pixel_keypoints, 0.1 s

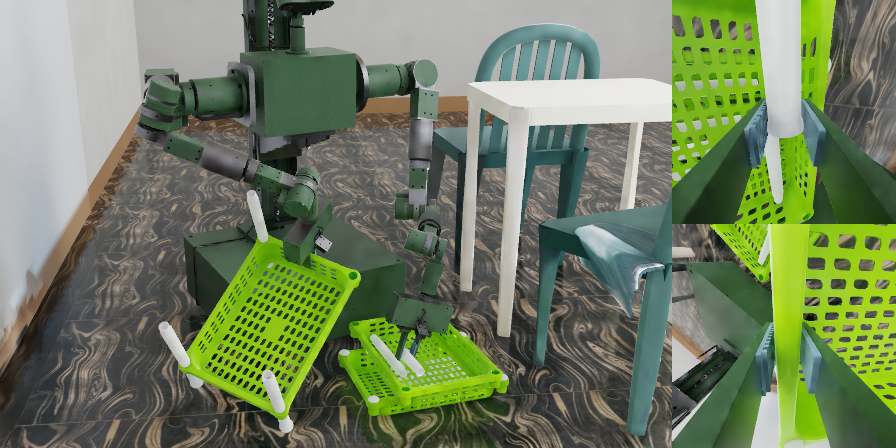R -64 84 1843, -1 63 78, -45 69 -56, 19. L 172 326 1932, -29 94 18, -91 -21 -36, 28. Camera 1111, 0 -94 -34

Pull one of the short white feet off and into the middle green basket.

R473504499475548496471556502 L587650503567713507574715502
